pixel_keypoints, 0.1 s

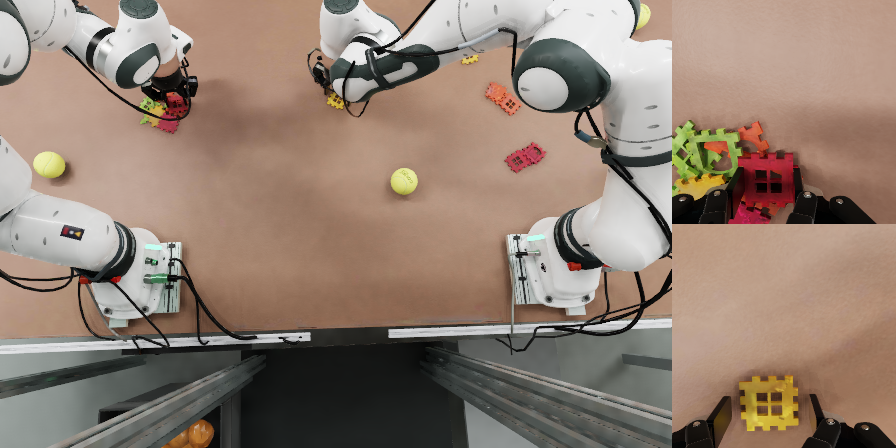R 7 -350 1146, -1 24 97, 87 47 -11, 69. L -437 -335 1138, -16 25 96, 97 -16 20, 44. Camera 1052, 0 -22 -97

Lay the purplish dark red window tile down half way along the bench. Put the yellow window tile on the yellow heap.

R503274501488300501518323501 L332280500346317496338319504
